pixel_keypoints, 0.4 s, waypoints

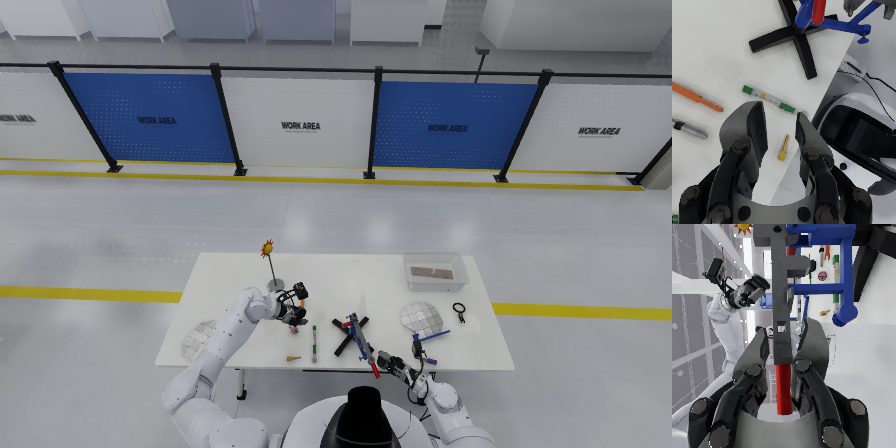R 168 490 1162, -78 -42 47, 4 71 71, 31. L -123 368 1210, 66 40 64, 45 47 -76, 27. Camera 1323, 0 -70 -71

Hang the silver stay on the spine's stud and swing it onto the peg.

R573727500545691497544701504 L438653493466665491461660485
